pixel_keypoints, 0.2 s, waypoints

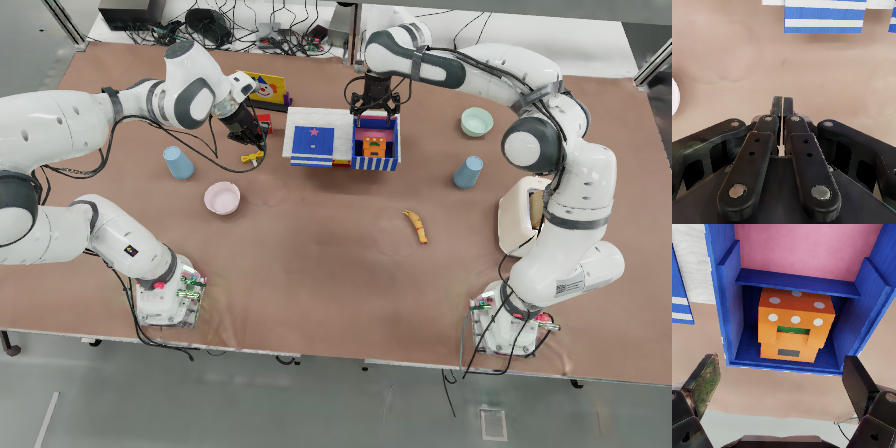R 117 -306 1174, -2 68 73, 100 -4 7, 85. L -213 -222 1082, 32 40 86, 95 -10 -31, 0. Camera 1190, 2 -40 -92

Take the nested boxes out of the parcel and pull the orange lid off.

R543301521525355515555357509 L404345500431384499422386501
